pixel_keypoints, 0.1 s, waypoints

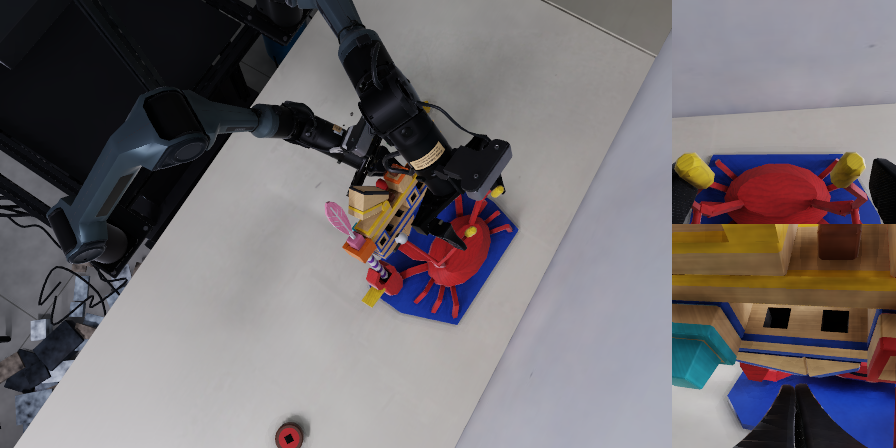R 124 -95 904, 90 42 10, -39 90 -18, 0. L 205 -14 701, 63 58 51, -59 79 -17, 98. Camera 964, 0 -21 -98

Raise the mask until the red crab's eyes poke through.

R508383500568418500564432500 L600397485622525483664434484
